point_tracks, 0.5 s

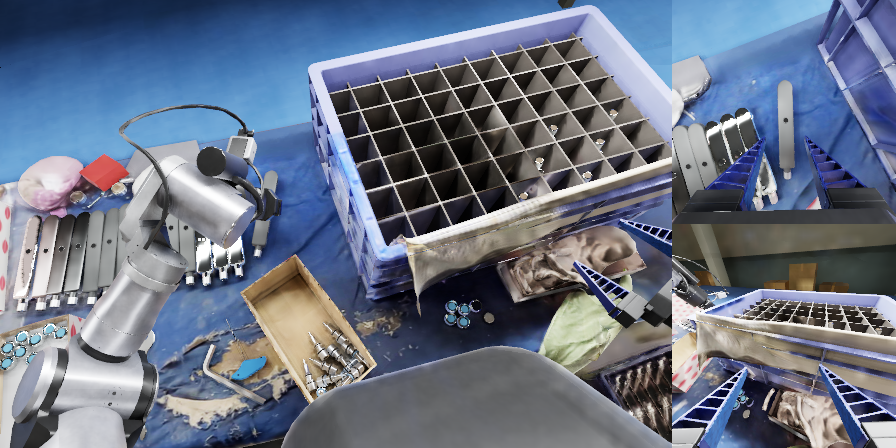R 386 29 551, -59 -59 55, 79 -56 26, 103. L -154 -39 751, 6 -8 99, 99 11 -6, 58. Camera 744, 0 -43 -90
0: (696.4, 303.2, 0.486)
1: (577.0, 269.6, 0.535)
2: (629.5, 220.7, 0.567)
10: (238.0, 206.2, 0.632)
11: (277.0, 206.0, 0.749)
12: (238.1, 201.9, 0.753)

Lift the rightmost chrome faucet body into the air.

10: (244.1, 207.8, 0.656)
11: (281.0, 207.6, 0.773)
12: (243.2, 203.4, 0.777)
